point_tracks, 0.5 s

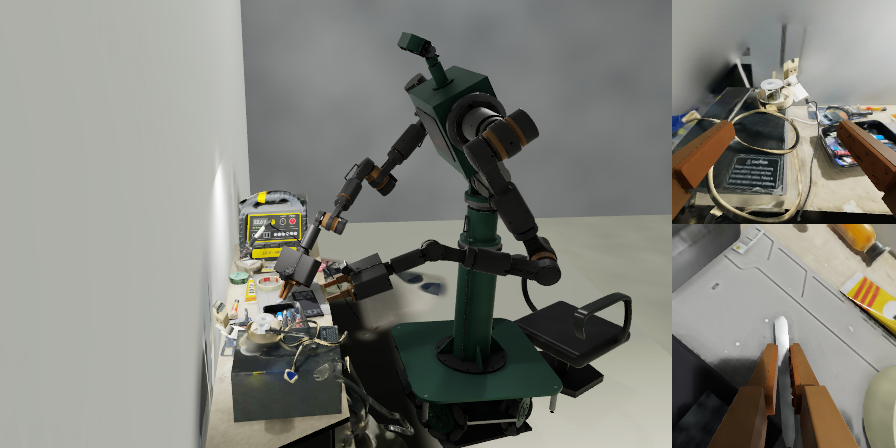R -170 230 1926, -42 90 -9, -79 -31 53, 7. L -14 169 1496, -93 36 0, -12 -33 94, 72. Camera 898, 0 -94 -34
0: (299.3, 261.3, 1.937)
1: (286.5, 296.5, 1.919)
2: (280.3, 293.4, 1.933)
10: (375.0, 273.9, 1.496)
11: (328.4, 283.4, 1.539)
12: (332.5, 299.1, 1.453)

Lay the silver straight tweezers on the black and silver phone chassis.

0: (299.8, 260.1, 1.941)
1: (285.1, 294.4, 1.927)
2: (280.4, 291.7, 1.937)
10: (375.0, 273.8, 1.495)
11: (328.4, 283.3, 1.539)
12: (332.5, 299.1, 1.453)
